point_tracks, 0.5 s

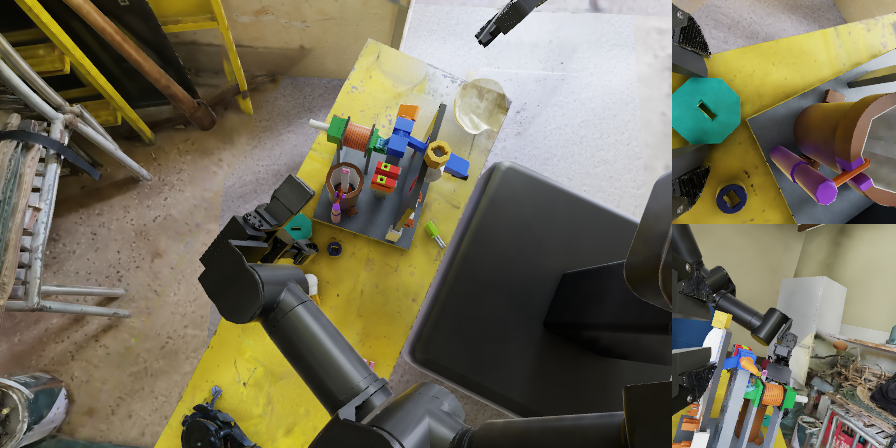R 238 -292 728, -70 70 -13, -20 -2 98, 25. L -80 12 919, 27 -9 96, 72 68 -14, 59. Camera 913, 0 -20 -98
0: (542.1, -16.8, 0.744)
1: (499.5, 27.3, 0.706)
2: (484.1, 38.3, 0.750)
10: (269.5, 237.5, 0.804)
11: (309.3, 244.3, 0.913)
12: (280.1, 216.4, 0.925)

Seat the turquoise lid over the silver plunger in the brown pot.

0: (542.1, -16.8, 0.744)
1: (499.7, 27.0, 0.705)
2: (483.9, 38.4, 0.750)
10: (269.5, 234.5, 0.791)
11: (302.2, 234.4, 0.903)
12: (288.0, 220.9, 0.909)
